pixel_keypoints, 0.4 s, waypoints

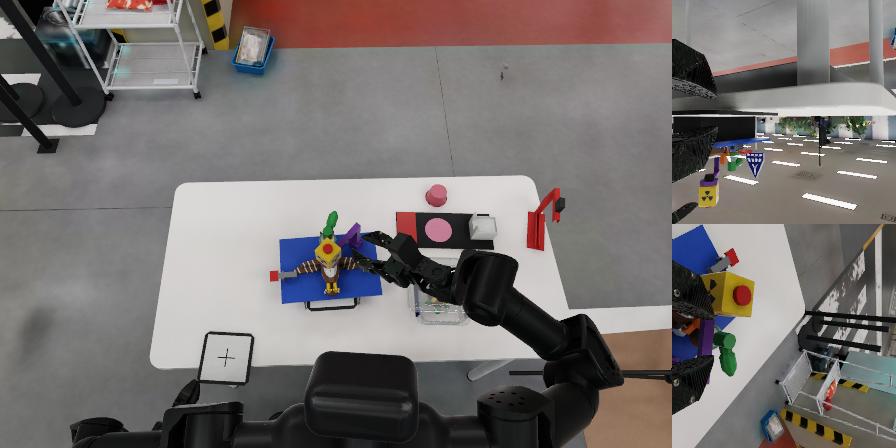R 58 51 1089, -65 -29 70, 61 -76 24, 35. L -376 431 1212, 43 -80 42, 1 -46 -89, 27. Camera 1280, 1 -45 -89

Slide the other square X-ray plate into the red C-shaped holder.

R590559517548537518565512516 L343790513366723514370726508
